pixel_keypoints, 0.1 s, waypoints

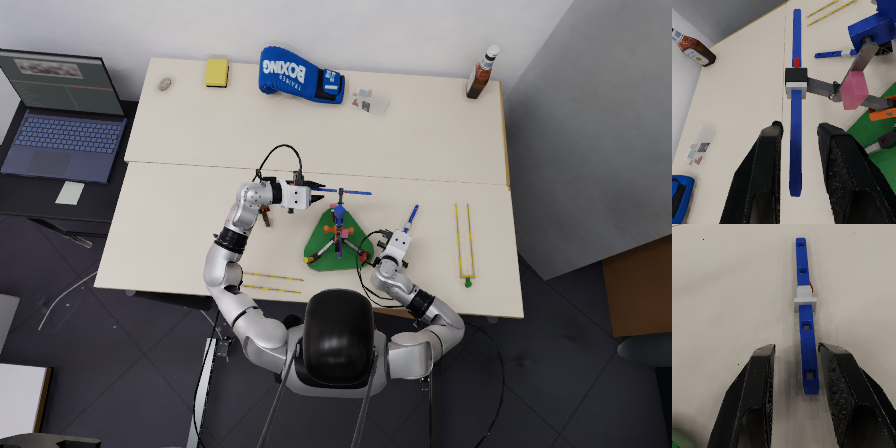R 179 45 1095, 35 -53 78, 90 43 -11, 25. L -38 -79 933, 86 -8 51, -3 98 21, 20. Camera 1079, 1 -33 -94

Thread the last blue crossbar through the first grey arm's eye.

R558552531561511528577522526 L439454501484463501485439501
